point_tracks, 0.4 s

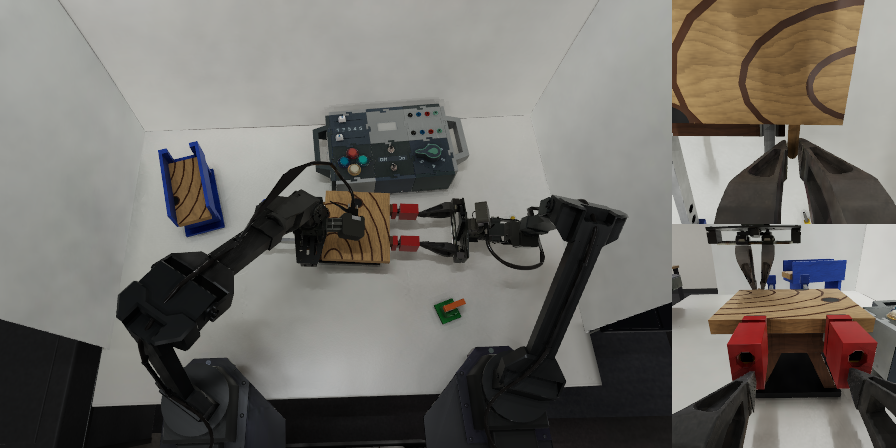R 203 12 996, -100 -3 3, 4 -92 38, 66. L -56 47 958, 1 39 92, -6 92 -39, 6. Camera 1017, -1 -39 -92
0: (474.4, 230.8, 0.993)
1: (423.5, 246.3, 0.980)
2: (422.1, 212.3, 1.013)
10: (307.6, 224.2, 0.847)
11: (310.8, 250.3, 0.953)
12: (311.8, 239.4, 0.963)

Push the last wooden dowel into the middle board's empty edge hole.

0: (474.4, 230.8, 0.993)
1: (423.5, 246.5, 0.980)
2: (422.1, 212.2, 1.013)
10: (310.3, 224.6, 0.848)
11: (313.4, 249.3, 0.954)
12: (314.2, 241.0, 0.962)
